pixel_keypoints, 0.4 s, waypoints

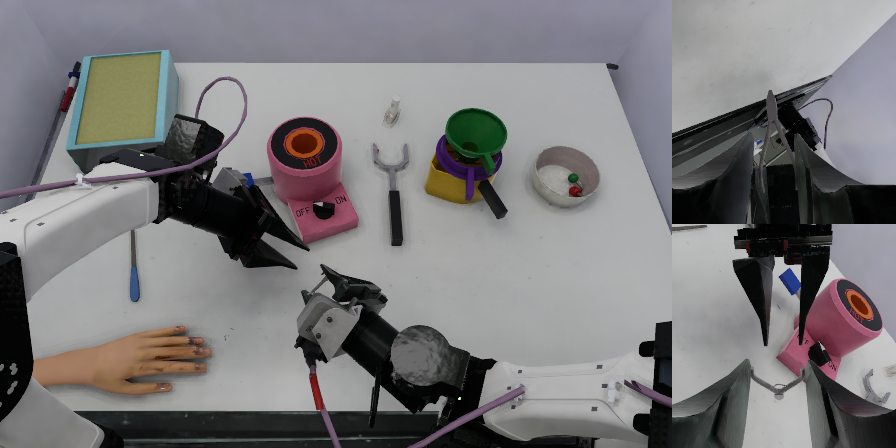R -26 77 631, -74 -56 38, 55 -82 -14, 37. L -61 39 687, 71 32 63, 57 -79 -24, 27. Camera 727, 1 -51 -86

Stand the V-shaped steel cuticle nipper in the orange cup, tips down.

R551651414470567424479546435 L362522500438533522417569524
